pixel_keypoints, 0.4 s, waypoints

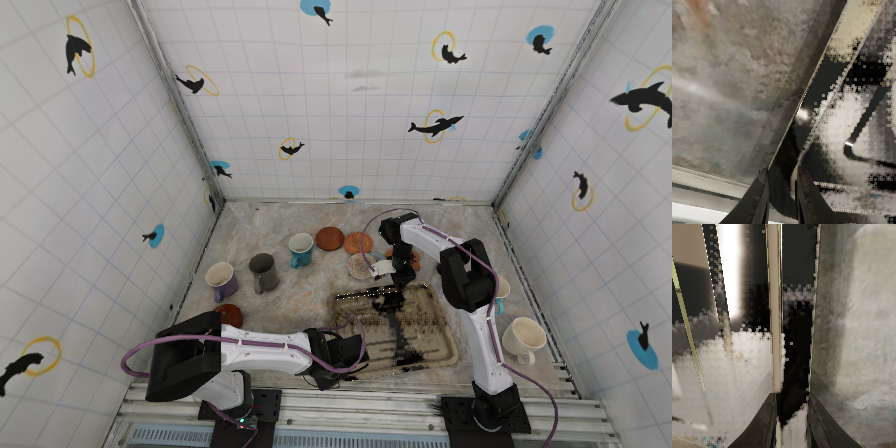R 207 203 941, 6 82 57, -13 -56 82, 16. L 8 398 775, 20 55 81, 84 -53 15, 14. Camera 864, -1 -66 -75

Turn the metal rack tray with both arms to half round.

R567552507565597509563591496 L492706507506711506501718509
